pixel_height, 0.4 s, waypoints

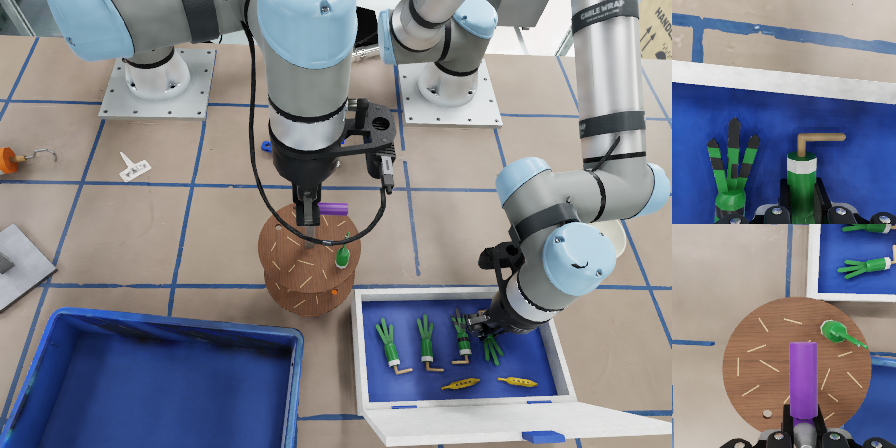R -10 511 313, 0 100 0, 7 0 -100, 15. L 315 753 222, 0 100 0, 99 0 14, 18. Camera 813, 5 86 50, 100 -6 0

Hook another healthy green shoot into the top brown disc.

R306211303500557500485 L492328084500500500482
